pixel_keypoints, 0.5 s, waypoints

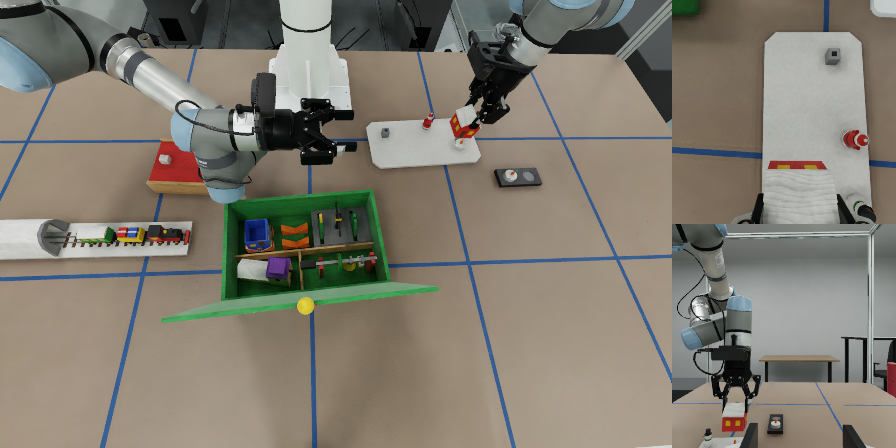R 33 -178 564, 100 -2 7, 5 91 -41, 74. L 349 -278 765, -20 42 89, -10 -91 40, 57. Camera 707, 5 -42 -91

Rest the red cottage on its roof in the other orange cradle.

R454361500515335498519389502 L671256340609301299612320316
